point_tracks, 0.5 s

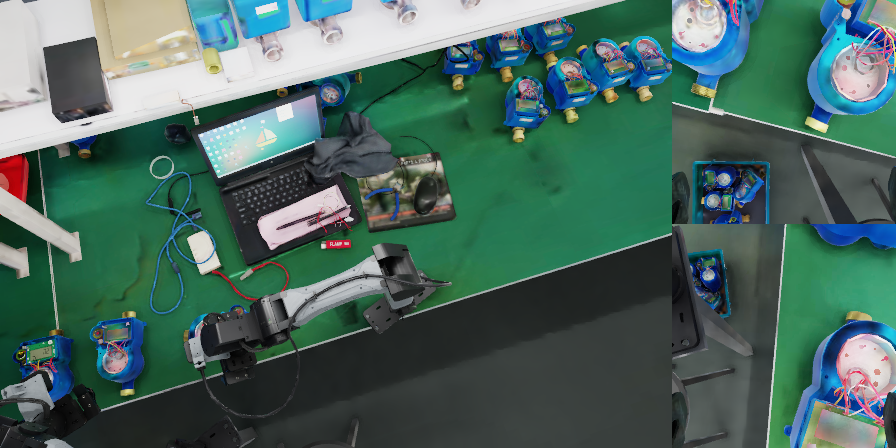R -251 283 1044, -56 47 68, -36 -88 31, 97. L -545 373 980, -20 1 98, 84 -52 18, 98. Camera 1274, 0 -34 -94
0: (243.7, 338.0, 0.963)
1: (227.3, 382.0, 1.026)
2: (212.1, 329.5, 1.062)
10: (43.7, 432.9, 0.862)
11: (93.7, 391.2, 0.990)
12: (39.2, 425.6, 0.969)

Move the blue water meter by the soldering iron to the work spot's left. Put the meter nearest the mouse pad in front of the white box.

0: (243.5, 338.1, 0.965)
1: (227.2, 381.9, 1.029)
2: (212.4, 329.0, 1.066)
10: (44.7, 431.7, 0.861)
11: (95.1, 389.7, 0.989)
12: (40.5, 423.3, 0.969)
